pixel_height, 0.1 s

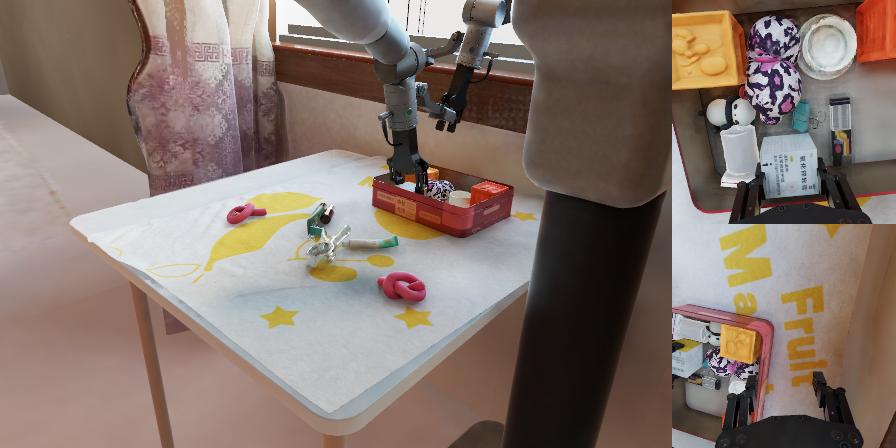R 257 241 1134, -26 96 -9, 59 23 77, 56. L 150 332 945, 15 98 11, 64 -1 -76, 47. Camera 384, 0 40 92, 100 0 0

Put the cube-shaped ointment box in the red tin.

R446126142500500500501 L410193046500500500513
